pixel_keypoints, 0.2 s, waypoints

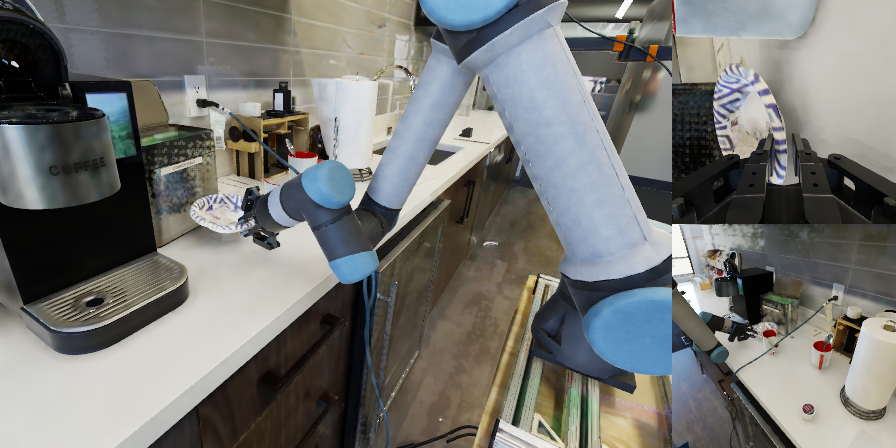R -188 5 767, -64 23 74, 35 94 0, 16. Camera 378, 6 -91 -41

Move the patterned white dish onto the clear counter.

R441471483409483485415507485
